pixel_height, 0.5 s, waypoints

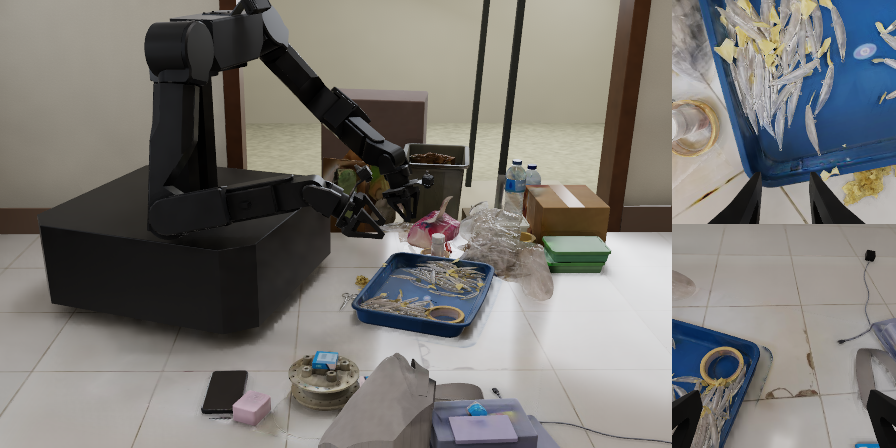R 96 582 1572, 87 48 -10, -8 -6 -99, 99. L 205 699 1974, 31 94 -14, -57 6 -82, 28. Camera 876, 0 34 94, 100 0 0

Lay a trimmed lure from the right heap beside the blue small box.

R374245222520475556499 L410216177500500500501
